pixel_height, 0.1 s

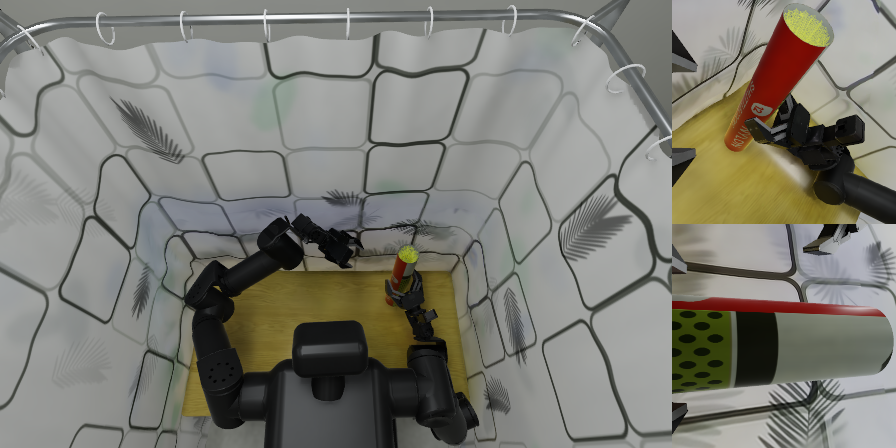R 208 1211 543, -38 -44 81, 90 0 43, 90. L 48 1066 537, 64 77 -2, -55 45 -71, 57. Camera 1436, -1 85 52, 100 1 0

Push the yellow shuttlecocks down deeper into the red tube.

R400273227501501500501 L354256370500500500499
